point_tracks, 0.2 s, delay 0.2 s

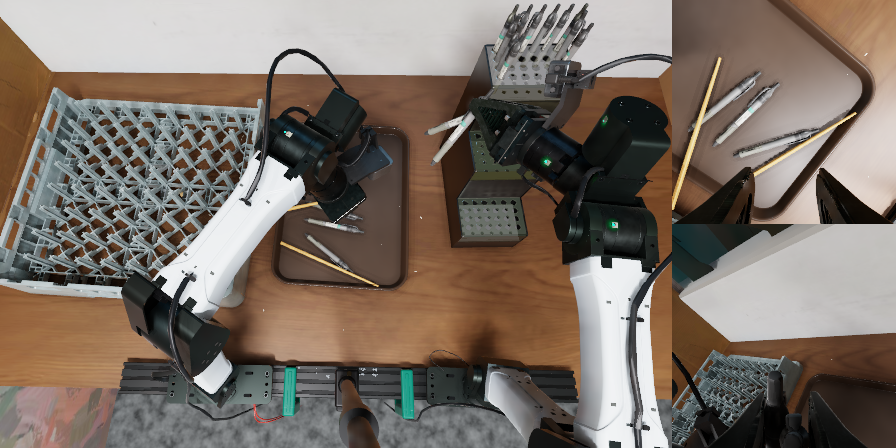R 201 -160 574, -58 -65 48, 73 -17 66, 19. L 18 -40 721, 30 23 93, 54 76 -36, 29. Camera 906, -1 -34 -94
0: (555.0, 157.8, 0.516)
1: (474.9, 107.4, 0.561)
2: (489.0, 107.9, 0.587)
10: (323.4, 178.0, 0.610)
11: (354.2, 211.6, 0.712)
12: (338.5, 190.6, 0.730)

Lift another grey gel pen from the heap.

0: (619.4, 118.2, 0.464)
1: (540.5, 60.1, 0.522)
2: (552.7, 56.8, 0.527)
10: (295.7, 175.8, 0.677)
11: (324.1, 215.0, 0.773)
12: (321.9, 191.0, 0.792)
